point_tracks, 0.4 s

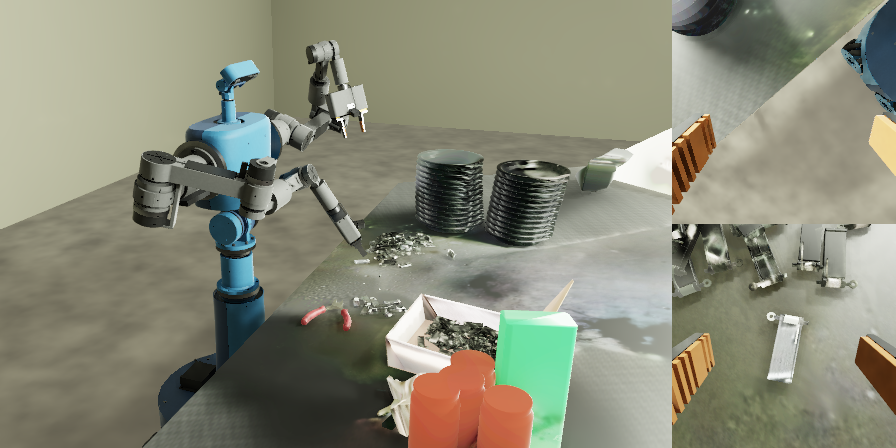R 71 72 2010, 50 74 46, 26 37 -89, 67. L 63 -327 2314, 25 94 24, -85 33 -40, 68. Camera 810, 0 -94 -34
0: (339.7, 218.4, 1.955)
1: (355.0, 241.8, 2.049)
2: (363.4, 253.3, 1.971)
10: (345.5, 97.9, 2.285)
11: (343.2, 134.8, 2.296)
12: (364.2, 128.1, 2.332)

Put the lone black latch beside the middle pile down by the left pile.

0: (336.5, 213.5, 1.944)
1: (352.1, 237.2, 2.038)
2: (360.3, 248.7, 1.960)
10: (345.5, 97.9, 2.285)
11: (343.2, 134.8, 2.296)
12: (364.2, 128.0, 2.332)
